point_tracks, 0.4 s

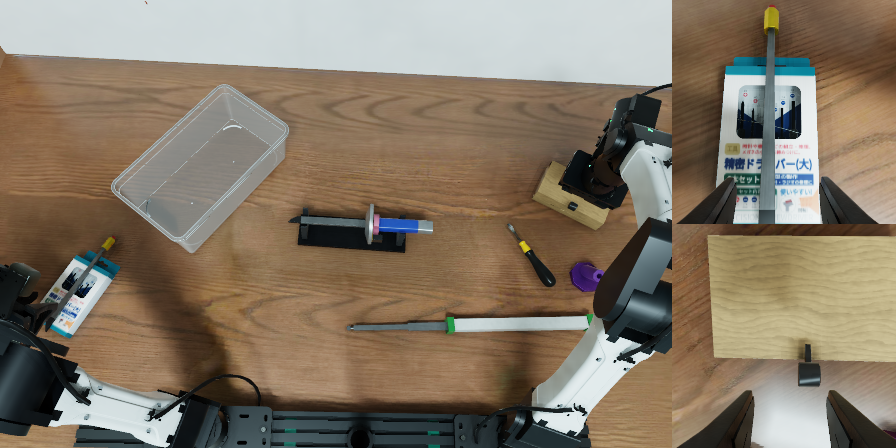R 452 -61 946, 9 18 98, 87 46 -17, 35. L -493 132 851, 27 -21 94, 90 41 -17, 40. Camera 933, 2 -41 -91
0: (606.4, 172.9, 0.828)
1: (565.0, 184.4, 0.951)
2: (593.0, 197.7, 0.941)
10: (-26.3, 332.6, 0.738)
11: (55.7, 310.9, 0.846)
12: (27.1, 295.2, 0.856)

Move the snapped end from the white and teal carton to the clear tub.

0: (607.2, 173.9, 0.833)
1: (566.8, 185.6, 0.955)
2: (594.5, 198.8, 0.945)
10: (-24.7, 333.7, 0.743)
11: (57.1, 309.7, 0.849)
12: (28.6, 294.1, 0.859)
